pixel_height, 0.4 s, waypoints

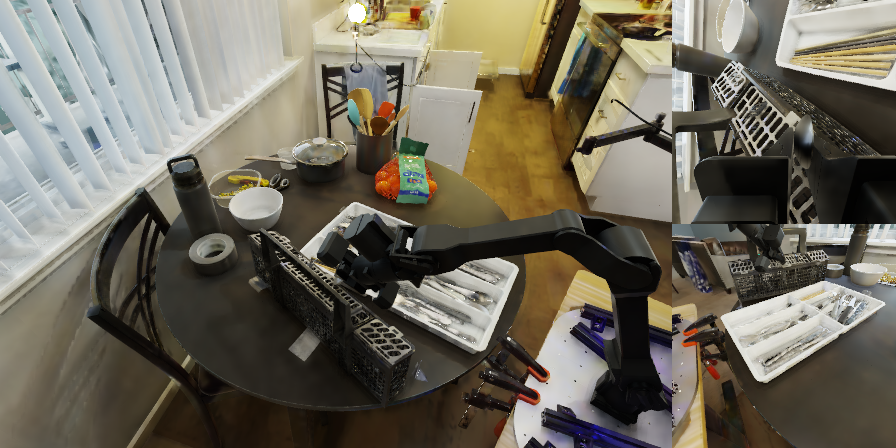R -6 564 497, -57 67 48, 70 70 -15, 4. Camera 721, -2 65 76, 100 2 0

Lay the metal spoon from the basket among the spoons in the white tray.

R345264184472547508496
